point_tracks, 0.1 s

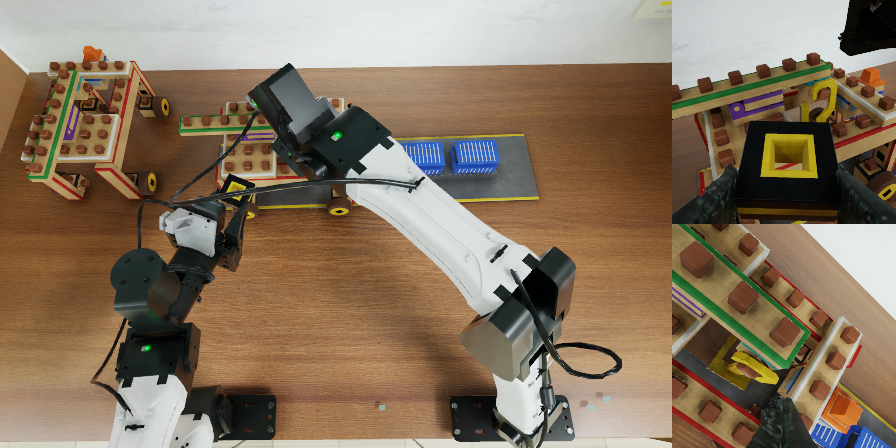R -44 -151 648, -12 -36 93, 75 -65 -15, 0. L -161 -31 614, 35 -80 49, 93 36 -6, 44. Camera 785, -1 -36 -93
0: (313.8, 142.8, 0.537)
1: (303.7, 134.2, 0.650)
2: (312.9, 125.7, 0.647)
10: (189.0, 271.1, 0.555)
11: (249.5, 211.0, 0.612)
12: (211.1, 195.8, 0.616)

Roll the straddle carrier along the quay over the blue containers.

0: (296.0, 140.8, 0.547)
1: (294.1, 120.3, 0.654)
2: (305.2, 115.1, 0.650)
10: (171.4, 237.0, 0.543)
11: (208.9, 168.6, 0.602)
12: (196.0, 166.1, 0.603)
